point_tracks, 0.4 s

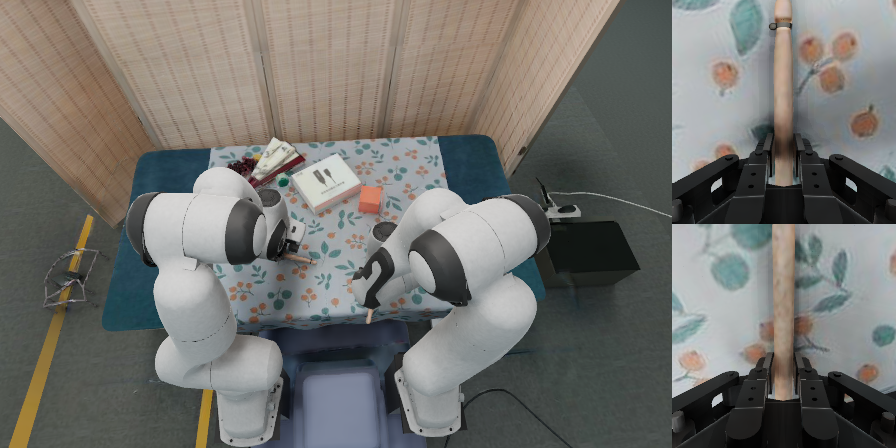R 131 197 1218, 2 55 84, 96 23 -18, 17. L -178 96 1275, -1 50 86, -26 83 -49, 16. Camera 1175, 0 -50 -86
0: (380.1, 269.1, 1.118)
1: (371.6, 284.5, 1.221)
2: (382.9, 287.5, 1.215)
10: (277.7, 235.7, 1.172)
11: (280.4, 257.7, 1.266)
12: (284.0, 248.2, 1.284)

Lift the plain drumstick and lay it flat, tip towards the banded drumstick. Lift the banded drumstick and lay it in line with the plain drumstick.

0: (380.1, 266.4, 1.106)
1: (374.2, 282.9, 1.209)
2: (380.4, 284.6, 1.205)
10: (277.0, 233.6, 1.160)
11: (280.7, 253.8, 1.259)
12: (282.7, 248.5, 1.269)
